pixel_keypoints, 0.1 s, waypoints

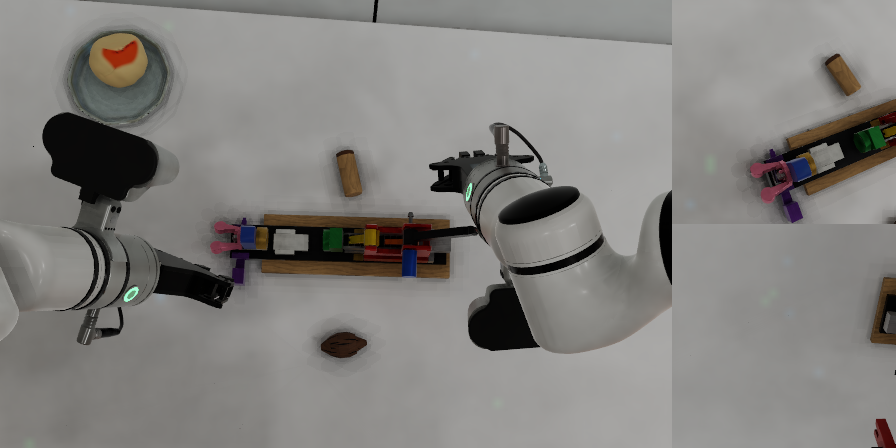R 127 -58 817, 0 -24 97, -100 8 2, 6. L -117 52 813, 30 13 95, 88 36 -32, 20. Camera 910, 0 -21 -98

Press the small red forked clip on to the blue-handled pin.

R662430466636402473616413472 L366602509433636509407602507
